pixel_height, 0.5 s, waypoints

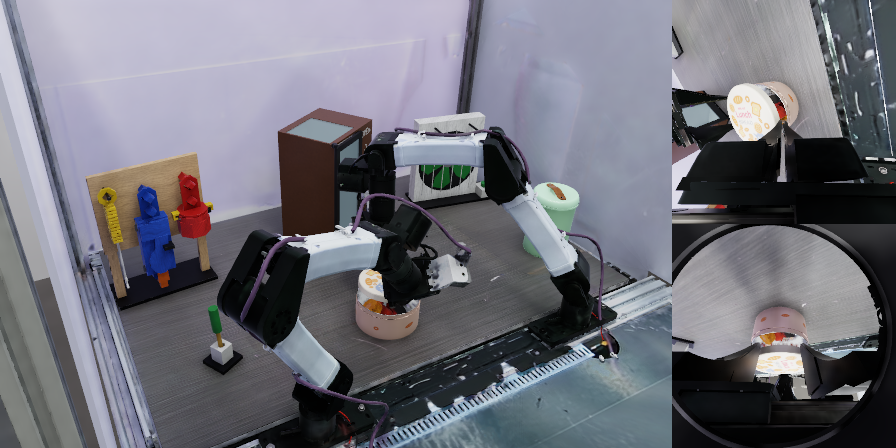R 108 750 1070, 1 99 -15, 99 0 11, 68. L 139 734 915, 44 78 45, 8 46 -88, 0. Camera 853, 0 52 85, 100 0 0

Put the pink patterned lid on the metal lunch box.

R384264092494498497499 L403288123512498501500
